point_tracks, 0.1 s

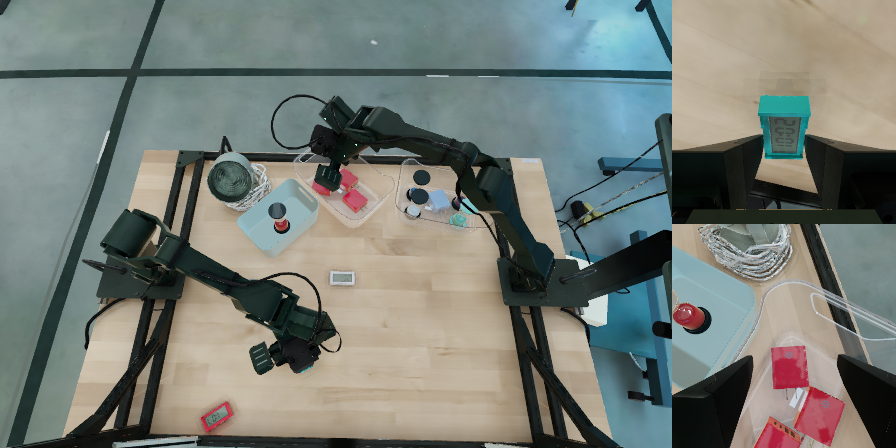R -35 -155 955, -52 22 82, 26 -88 40, 63. L -80 308 837, 19 75 64, 89 -41 21, 33. Camera 935, 1 -41 -91
0: (347.9, 147.0, 0.856)
1: (318.3, 178.1, 0.938)
2: (327.1, 152.4, 0.972)
10: (286.6, 328.1, 0.761)
11: (311.5, 352.0, 0.843)
12: (290.7, 363.2, 0.832)

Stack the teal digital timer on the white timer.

0: (347.9, 147.0, 0.856)
1: (318.3, 178.2, 0.938)
2: (327.2, 152.3, 0.972)
10: (302.0, 301.8, 0.780)
11: (325.1, 323.3, 0.866)
12: (319.7, 330.0, 0.859)
